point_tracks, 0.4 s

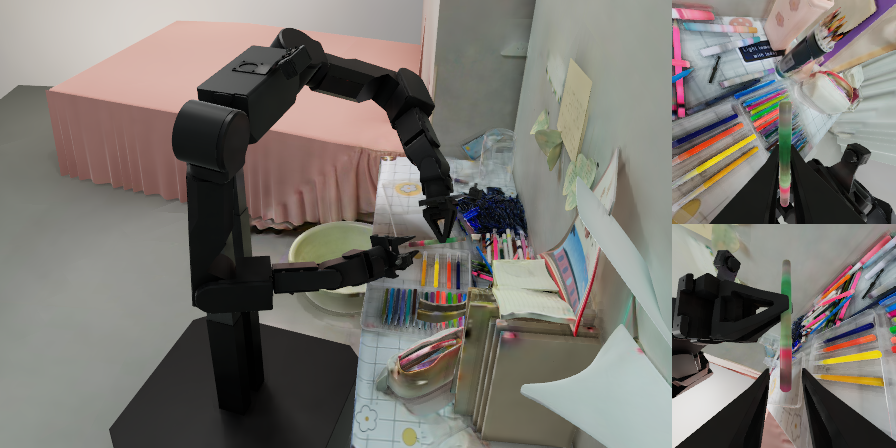R 182 51 1605, 83 -30 47, 24 95 18, 34. L 252 33 1572, 10 98 -16, -50 -9 -86, 11. Base. Camera 1067, 0 -83 -56
0: (371.6, 261.4, 1.549)
1: (409.5, 234.4, 1.600)
2: (414.6, 255.8, 1.609)
10: (437.0, 188.4, 1.591)
11: (441.0, 237.7, 1.558)
12: (445.7, 238.6, 1.585)
base: (0.000, 0.000, 0.000)

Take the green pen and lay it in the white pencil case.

0: (372.8, 262.5, 1.550)
1: (410.8, 236.2, 1.602)
2: (415.5, 256.6, 1.611)
10: (437.0, 188.4, 1.591)
11: (441.8, 237.8, 1.563)
12: (444.9, 238.5, 1.580)
